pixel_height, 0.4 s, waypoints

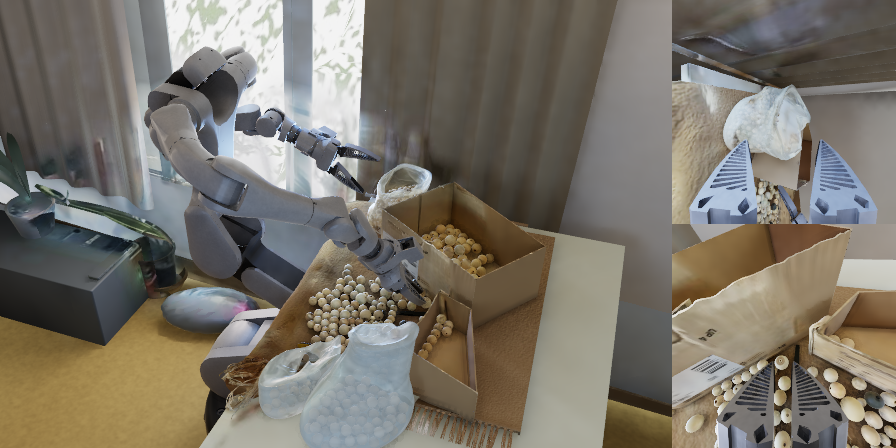R 217 1182 1395, 55 80 23, 11 20 -97, 29. L 99 1058 1807, 88 37 -30, 34 -93 -15, 119. Camera 1232, 0 56 83, 100 0 0

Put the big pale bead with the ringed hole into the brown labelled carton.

R425300030501500500502
